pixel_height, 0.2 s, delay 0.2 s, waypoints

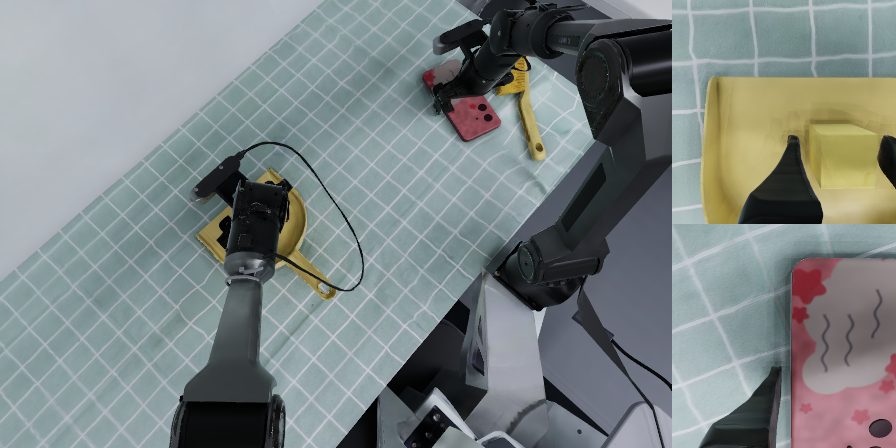R 245 734 467, -7 99 15, 89 -1 46, 98. L -144 723 221, -22 95 22, 71 0 70, 61. Camera 751, 0 96 27, 100 0 0

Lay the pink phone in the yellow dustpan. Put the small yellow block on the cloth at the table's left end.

R462097016499502501497 L254217025499500500497
